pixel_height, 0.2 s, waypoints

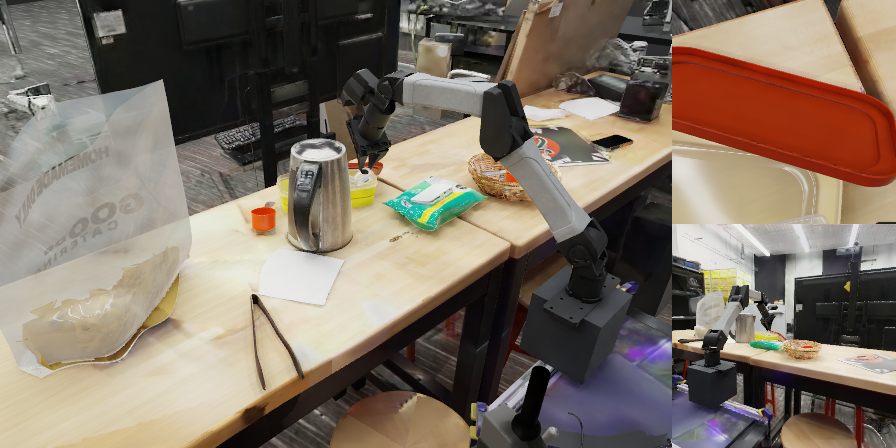R 73 572 1214, -23 81 54, 92 0 39, 22. Camera 679, 0 52 85, 100 0 0

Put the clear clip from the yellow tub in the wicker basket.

R400148153504508503494
